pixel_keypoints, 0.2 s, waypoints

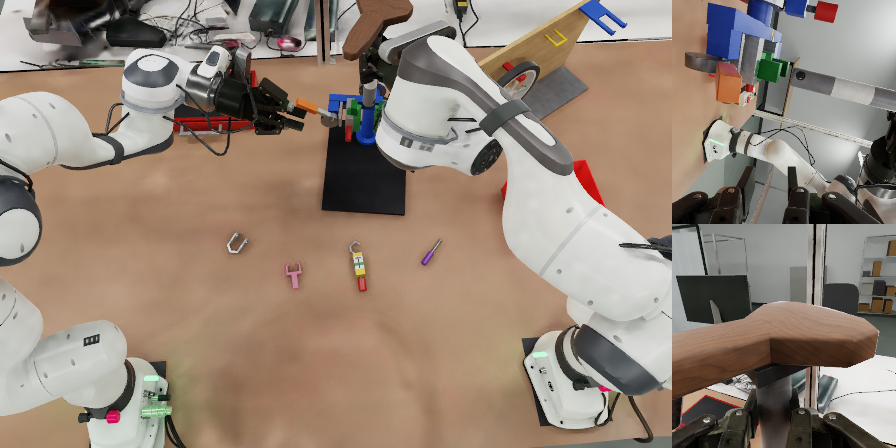R 68 -334 927, -42 -69 59, 90 -40 17, 28. L -77 -216 1043, 95 30 0, 19 -58 -79, 31. Camera 1267, -1 -41 -91

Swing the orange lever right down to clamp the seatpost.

R570280500532232503541227498 L404304494461325500457345499
